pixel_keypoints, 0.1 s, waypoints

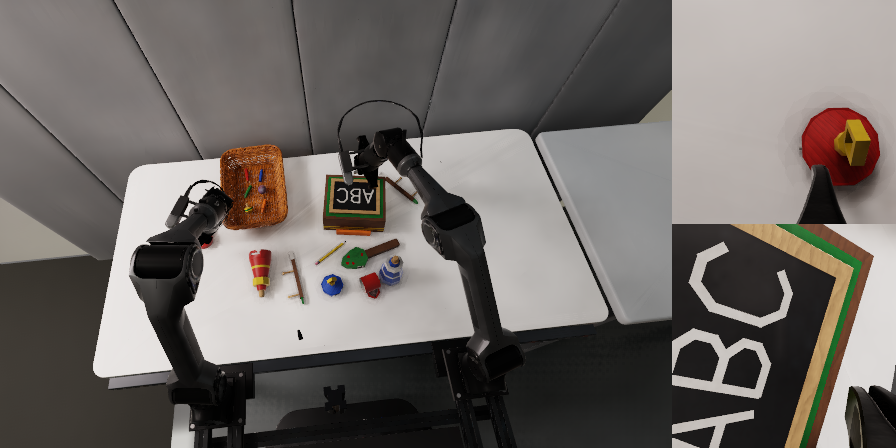R 61 -156 1066, -31 15 94, -23 -97 8, 4. L -365 19 1012, -47 29 83, 26 -86 44, 39. Camera 982, -1 -47 -88

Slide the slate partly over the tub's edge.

R537405514521427513520420512 L376491500371499498364523502
